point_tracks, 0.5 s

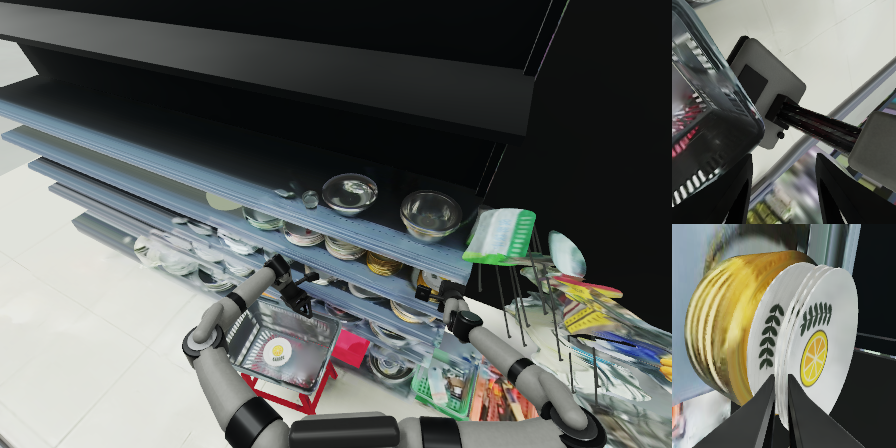R 363 214 1020, 10 -16 98, 16 -97 -17, 7. L -100 305 1043, 51 80 32, 50 4 -87, 39. Camera 996, -3 -69 -72
0: (454.6, 302.6, 0.902)
1: (443.6, 291.7, 1.023)
2: (445.5, 284.1, 1.018)
10: (287.3, 287.6, 1.005)
11: (310.6, 316.0, 1.017)
12: (303.3, 311.0, 1.069)

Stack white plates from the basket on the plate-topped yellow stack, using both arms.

0: (452.9, 302.0, 0.907)
1: (441.5, 292.7, 1.028)
2: (444.1, 282.0, 1.021)
10: (287.3, 287.6, 1.005)
11: (310.6, 316.0, 1.017)
12: (303.3, 310.9, 1.069)
